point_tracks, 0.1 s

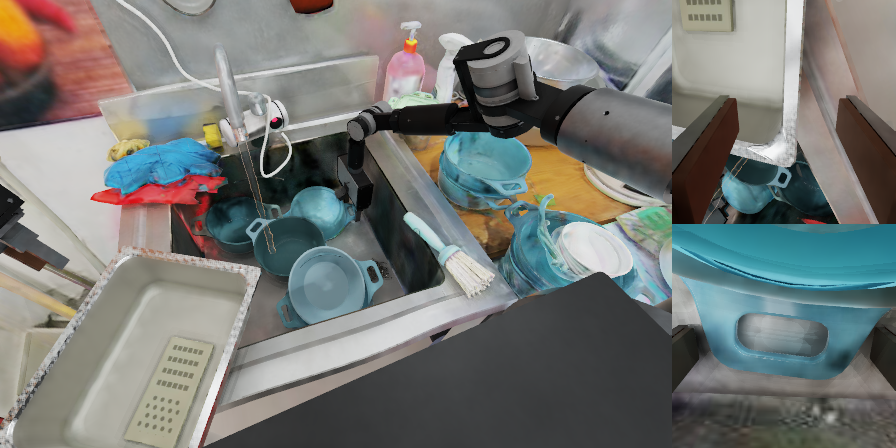R 50 -47 1000, -1 61 79, -39 -73 56, 74. L -389 49 428, 34 63 70, -93 8 37, 41. Base. Head -22 53. Camera 772, 1 -61 -79
0: (354.0, 181.4, 0.905)
1: (358.4, 219.8, 0.973)
2: (345.9, 198.7, 1.026)
10: (-63.5, 198.7, 0.344)
11: (31.6, 261.5, 0.439)
12: (58.5, 259.6, 0.416)
base: (0.000, 0.000, 0.000)
head: (-0.383, 0.923)

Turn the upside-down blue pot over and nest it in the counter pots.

0: (354.0, 181.4, 0.906)
1: (358.4, 219.8, 0.974)
2: (345.8, 198.7, 1.027)
10: (-63.3, 198.8, 0.344)
11: (31.9, 261.7, 0.439)
12: (58.4, 259.7, 0.417)
base: (0.000, 0.000, -0.001)
head: (-0.381, 0.922)
